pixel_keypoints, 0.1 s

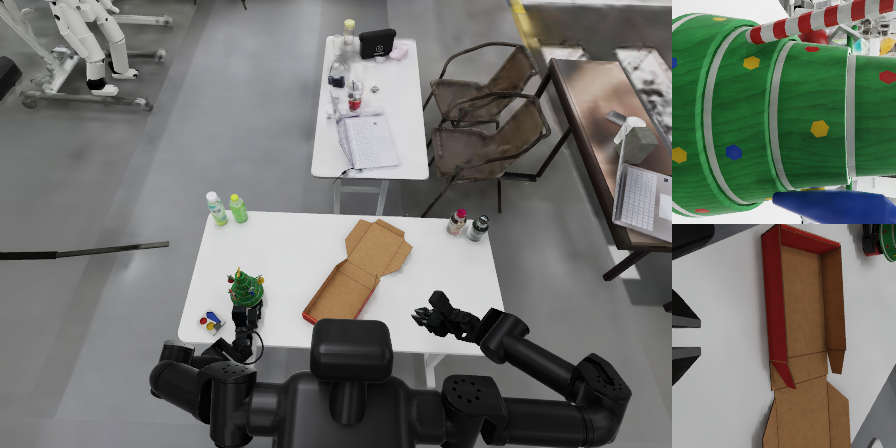R 270 303 1263, -57 3 82, 60 -66 44, 15. L -325 274 1427, -7 -66 75, 100 -5 6, 62. Camera 1376, 1 -55 -84

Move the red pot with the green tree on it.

R610646500577644498585628502 L410651501430608501398611500
